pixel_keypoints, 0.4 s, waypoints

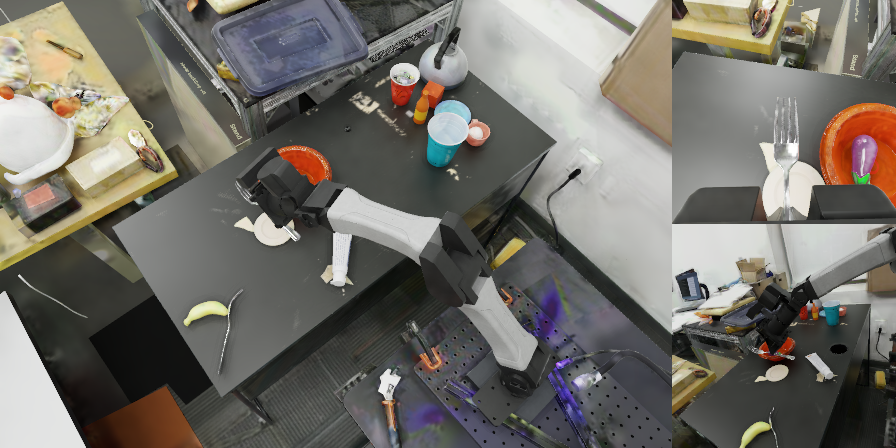R -139 -23 1080, -57 -10 81, 63 -69 36, 6. Camera 1071, 1 -46 -89

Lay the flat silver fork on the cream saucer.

R464493559436498557440489554
